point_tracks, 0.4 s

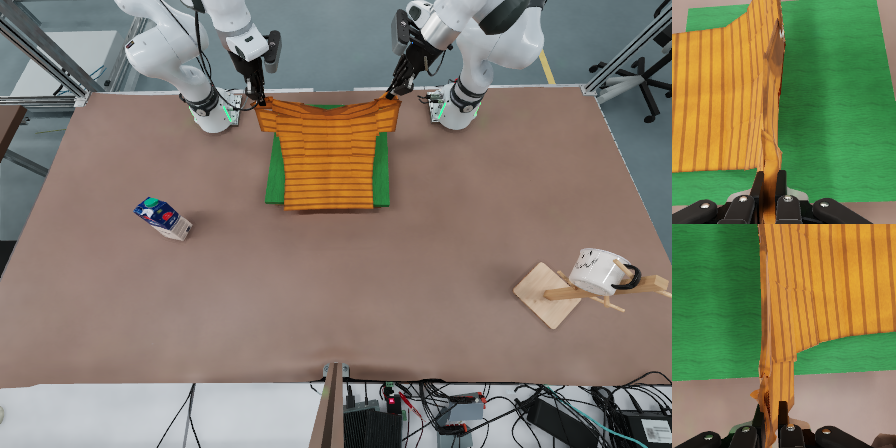R -231 -385 805, 5 40 92, -4 92 -39, 12. L 161 -386 764, -41 33 85, 6 -92 39, 12. Camera 932, -2 -34 -94
0: (248.1, 63.4, 0.695)
1: (262.8, 96.8, 0.811)
2: (261.2, 104.4, 0.798)
10: (418.1, 58.1, 0.662)
11: (390.3, 89.7, 0.770)
12: (390.6, 97.5, 0.758)

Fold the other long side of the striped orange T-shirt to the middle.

0: (257.1, 63.3, 0.760)
1: (269.0, 97.2, 0.871)
2: (268.0, 101.3, 0.862)
10: (414.9, 62.4, 0.738)
11: (390.3, 93.7, 0.842)
12: (390.7, 98.0, 0.833)
